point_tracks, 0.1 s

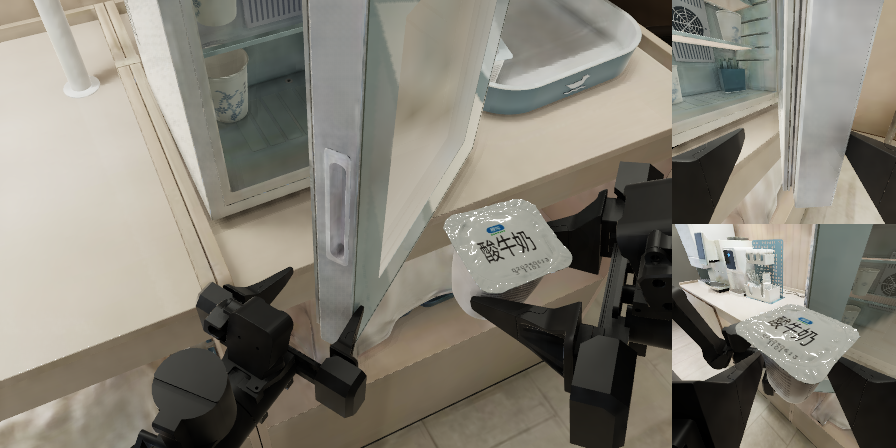R 112 34 405, -87 -13 48, 41 -71 57, 52. L -17 76 622, 55 -63 55, 84 42 -36, 85. Camera 615, 0 -63 -77
0: (705.5, 308.1, 0.348)
1: (485.9, 316.7, 0.385)
2: (513.1, 235.8, 0.426)
10: (248.0, 386.6, 0.556)
11: (363.2, 320.5, 0.603)
12: (279.6, 274.2, 0.640)

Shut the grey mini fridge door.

0: (714.7, 302.8, 0.352)
1: (496.9, 302.8, 0.393)
2: (525.0, 230.3, 0.430)
10: (234.9, 379.1, 0.558)
11: (349.4, 311.9, 0.606)
12: (265.4, 267.5, 0.643)
